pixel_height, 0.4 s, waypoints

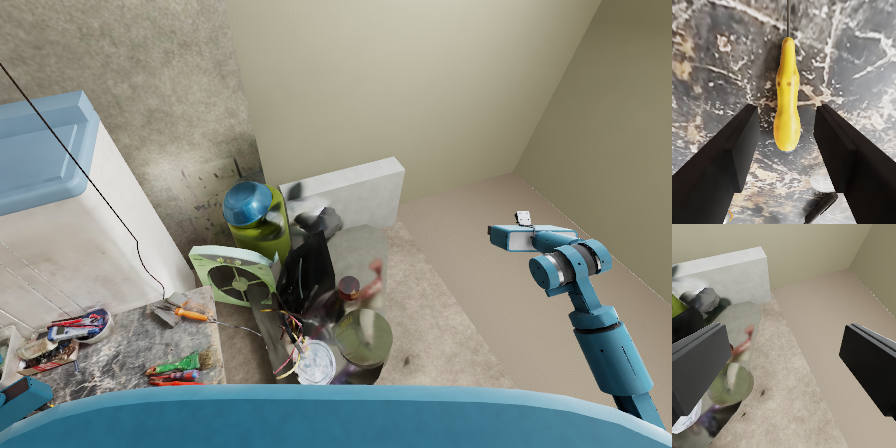R 435 634 533, 4 66 75, 100 -3 -3, 72. L -823 1006 184, 0 100 -1, 74 0 67, 37. Base. Camera 1076, -1 75 66, 100 1 0

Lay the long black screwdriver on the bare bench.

R507230442 L032415099500500500501 B500500500
